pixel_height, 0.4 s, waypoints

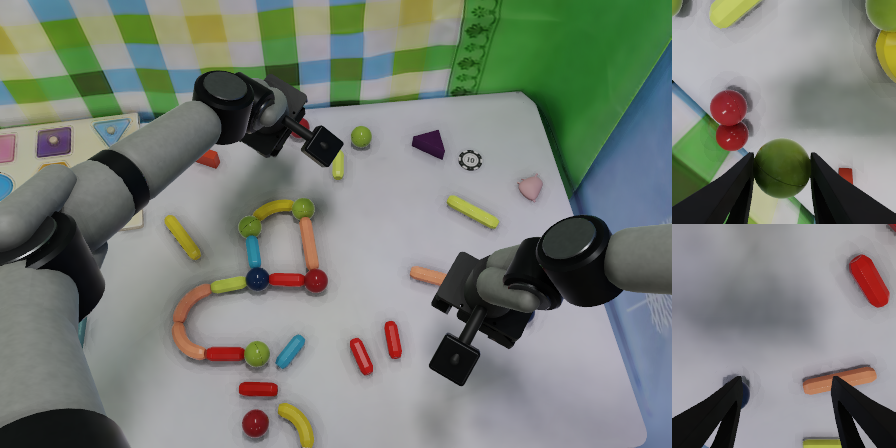R 171 728 243, -1 100 1, -85 -2 52, 56. L -91 741 533, 1 96 28, -54 24 -81, 34. Camera 830, 0 89 46, 100 0 0

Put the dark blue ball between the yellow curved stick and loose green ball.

R536292100499501498502 L274138088499499500494
